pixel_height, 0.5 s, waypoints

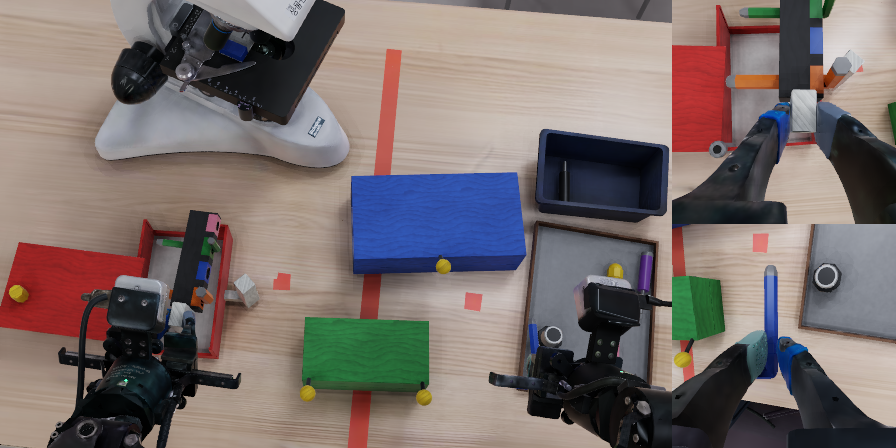R 196 777 146, -19 90 40, 97 24 -7, 9. L -156 785 195, 15 67 72, 99 -6 -15, 14. Camera 890, 0 94 35, 100 0 0

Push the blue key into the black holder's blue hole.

R480361150493484520491 L181318114512520487486
